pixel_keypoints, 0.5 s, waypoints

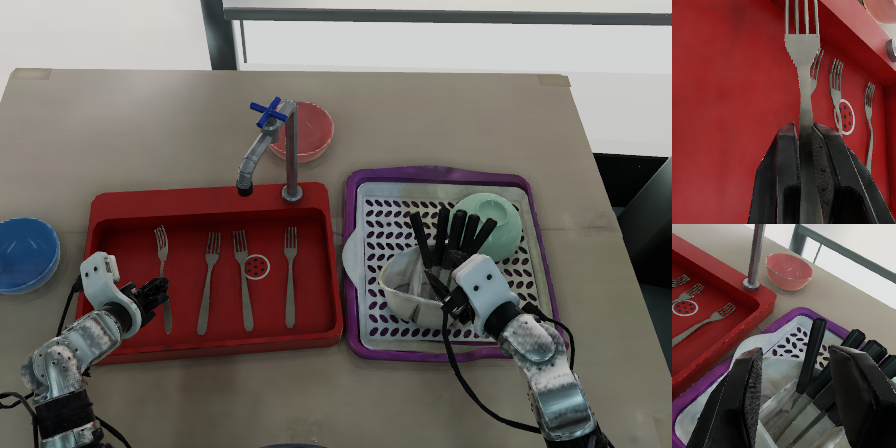R 141 58 765, -52 -53 67, 78 -61 12, 38. L -268 90 878, 28 -34 90, 78 -46 -42, 9. Camera 885, 6 -52 -85

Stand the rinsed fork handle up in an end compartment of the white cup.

R639685509560607493591557467 L307659494369575462364583465
